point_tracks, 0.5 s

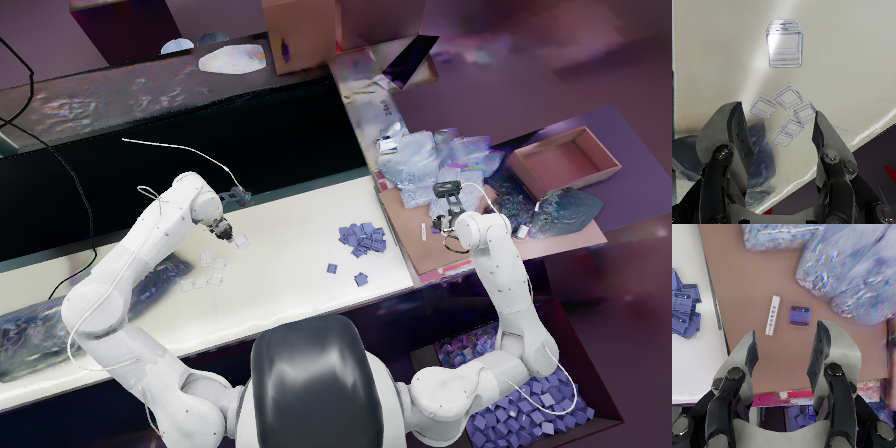R 319 -13 1077, -12 -13 98, 98 -16 10, 44. L -333 30 1071, 2 40 92, 69 66 -30, 52. Camera 1128, -2 -40 -92
0: (459.4, 225.1, 0.959)
1: (431.0, 221.4, 1.074)
2: (451.1, 218.1, 1.080)
10: (212.4, 217.3, 0.961)
11: (232.9, 242.0, 1.060)
12: (218.7, 226.1, 1.082)

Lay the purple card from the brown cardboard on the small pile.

0: (450.0, 210.3, 1.035)
1: (429.3, 225.1, 1.146)
2: (448.4, 223.3, 1.148)
10: (212.4, 217.3, 0.961)
11: (232.9, 242.0, 1.060)
12: (218.6, 226.1, 1.082)
